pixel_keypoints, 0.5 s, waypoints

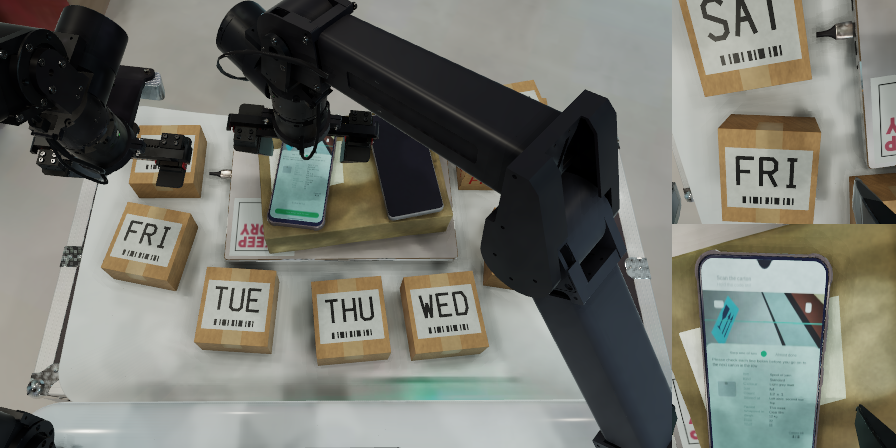R -38 -90 680, -1 25 97, 100 9 -2, 88. L -242 -59 648, 2 25 97, 99 10 -4, 87. Camera 704, 0 -42 -91

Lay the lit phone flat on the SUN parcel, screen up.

R458331500423389502509401499 L261366501350434500261419502
